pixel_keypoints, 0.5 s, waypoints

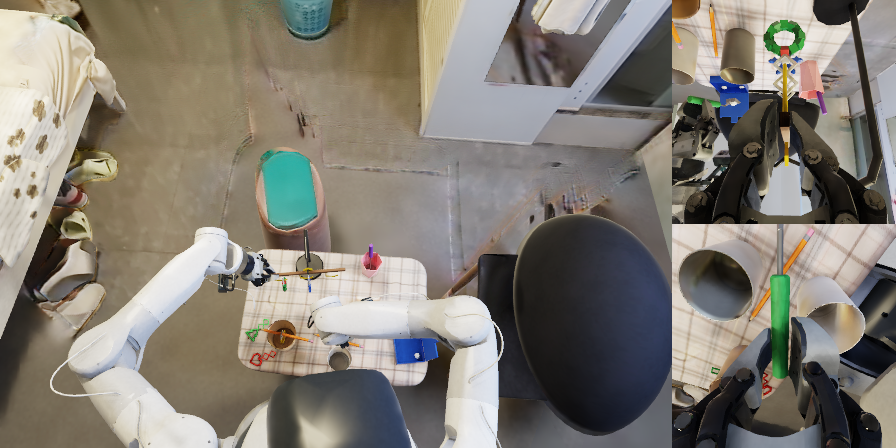R 18 320 1256, 14 36 92, 38 84 -39, 13. L -184 146 1238, 49 33 81, -8 -90 42, 8. Camera 1433, 2 -42 -91

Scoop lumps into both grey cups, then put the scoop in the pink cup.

R482649492485652491488662496 L409560500436571499437581501
